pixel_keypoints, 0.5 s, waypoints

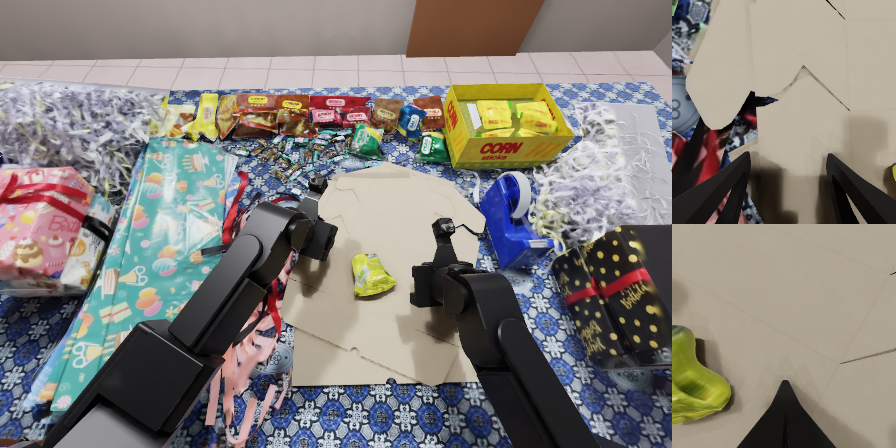R 156 99 562, -20 2 98, 98 -3 20, 0. L -37 28 601, 29 15 94, 89 32 -33, 59. Base. Camera 558, 0 -50 -87

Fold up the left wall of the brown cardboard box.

R620600510579585508588584508 L458509491504535486467513494 B500500500
